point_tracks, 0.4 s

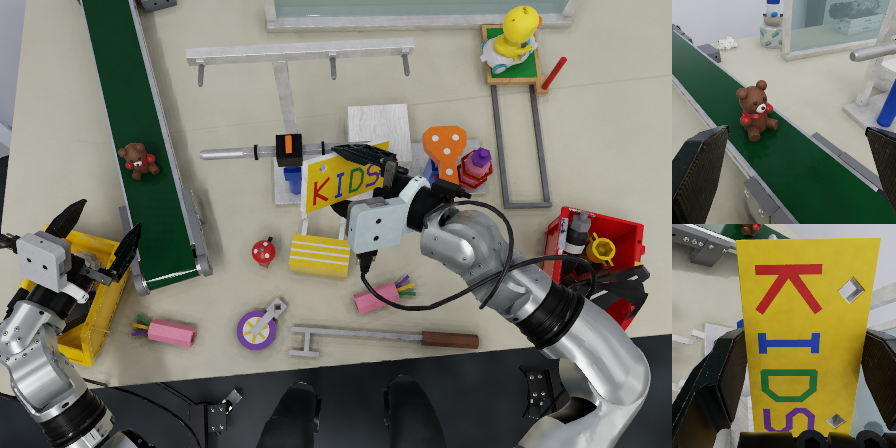R 3 -54 641, -82 -35 44, 8 -85 -53, 62. L -286 -6 692, 39 -82 41, 92 37 -12, 76. Camera 821, 0 -28 -96
0: (431.3, 212.7, 0.587)
1: (335.3, 207.5, 0.662)
2: (341.2, 144.4, 0.619)
10: (49.9, 303.5, 0.642)
11: (140.9, 233.1, 0.686)
12: (74.5, 204.8, 0.698)

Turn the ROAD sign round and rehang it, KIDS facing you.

0: (419.3, 212.7, 0.565)
1: (347.6, 166.9, 0.651)
2: (350.2, 121.3, 0.595)
10: (48.9, 303.5, 0.642)
11: (140.0, 233.0, 0.686)
12: (73.2, 204.7, 0.697)
